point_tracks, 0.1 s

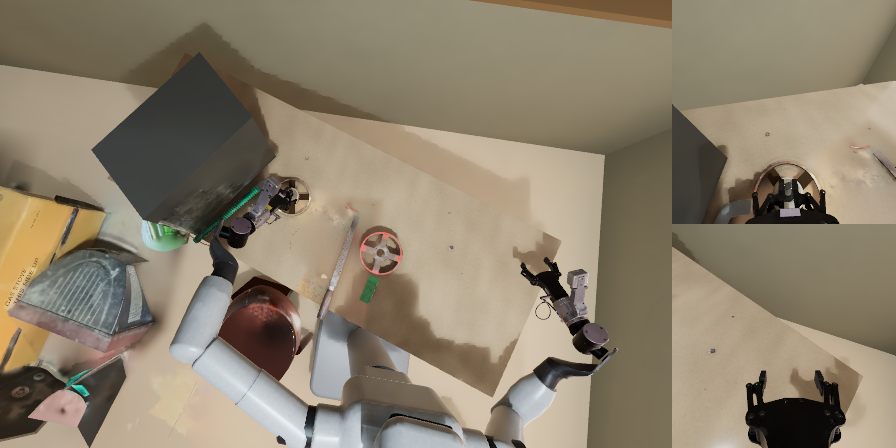R 649 132 1075, -17 -72 67, 97 -22 0, 71. L -165 -109 1135, 46 -54 71, 80 60 -7, 11. Camera 1224, 0 -12 -99
0: (558.8, 296.7, 0.994)
1: (522.3, 267.8, 1.075)
2: (549.5, 261.5, 1.075)
10: (266.3, 209.8, 1.050)
11: (291.3, 194.8, 1.134)
12: (284.2, 189.5, 1.136)

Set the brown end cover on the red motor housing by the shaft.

10: (266.2, 209.6, 1.048)
11: (290.0, 193.5, 1.132)
12: (285.4, 190.1, 1.133)
